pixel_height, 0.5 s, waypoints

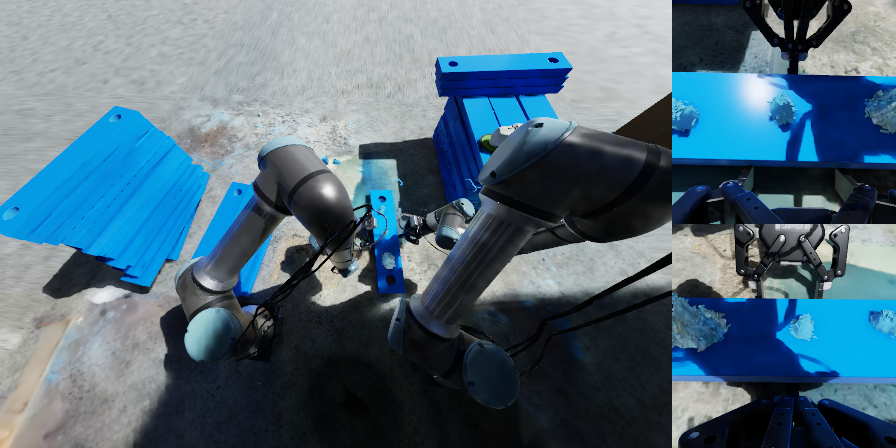R 263 917 345, -50 87 0, 0 0 100, 0. L 121 933 345, 50 87 0, 0 0 -100, 88. Camera 940, -5 91 41, 100 5 0

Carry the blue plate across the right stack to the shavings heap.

R401236025500500500501 L372238011
